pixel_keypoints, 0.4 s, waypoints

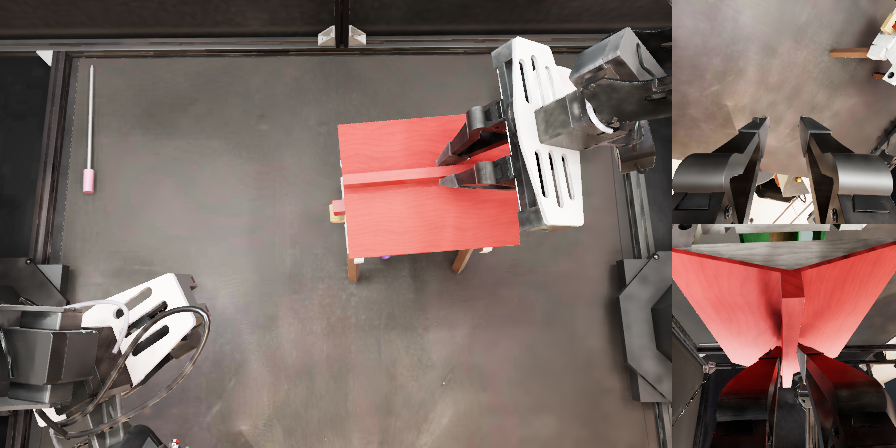R 108 -50 463, -48 21 85, 8 98 -20, 10. L -135 102 453, 32 19 93, 82 -55 -17, 23. Camera 705, -1 -20 -98

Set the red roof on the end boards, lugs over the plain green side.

R721346511611407506613437511 L251671500374646499334685501
